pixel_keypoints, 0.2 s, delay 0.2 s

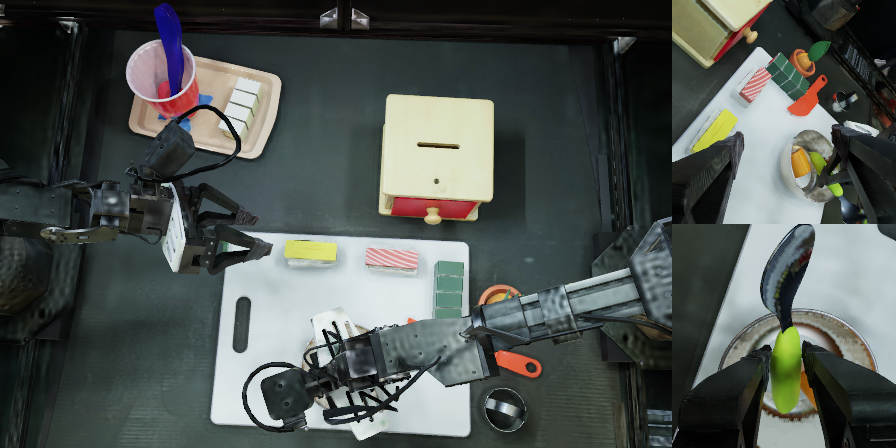R -12 208 827, -34 36 87, -35 -91 24, 19. L -95 10 747, 90 8 43, 34 51 -79, 60. Camera 924, 0 -25 -97

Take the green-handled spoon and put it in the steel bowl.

R527718523499749524494727519 L318502500429542497413487502
